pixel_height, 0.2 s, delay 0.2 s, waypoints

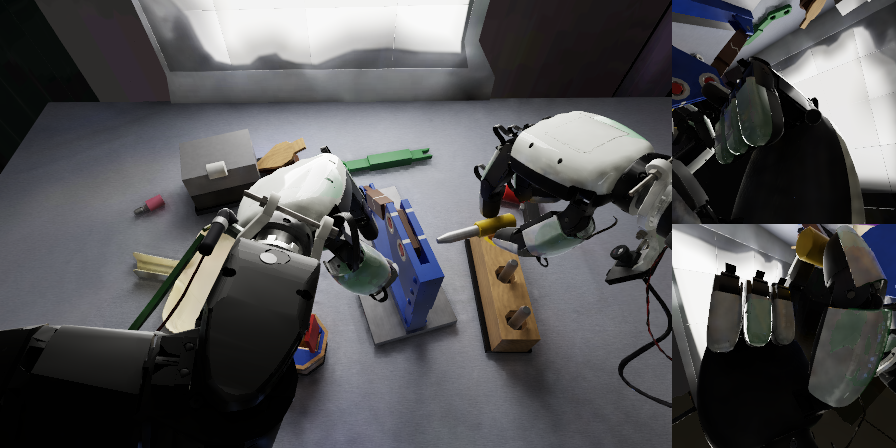R 158 368 250, -80 59 -11, 26 18 -95, 15, tips 47 92 67, 47 51 70, 23 73 8, 36 71 -7, 49 71 -22. L 26 353 211, 81 55 21, -25 0 97, 28, tips 28 -100 76, 28 -44 79, 18 -73 13, 35 -70 1, 50 -70 -13. Camera 500, -3 82 57, 100 4 0

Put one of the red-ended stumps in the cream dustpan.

R487226134500499501485t500500500i500500500 L380251140500501501498t500500500i500500500
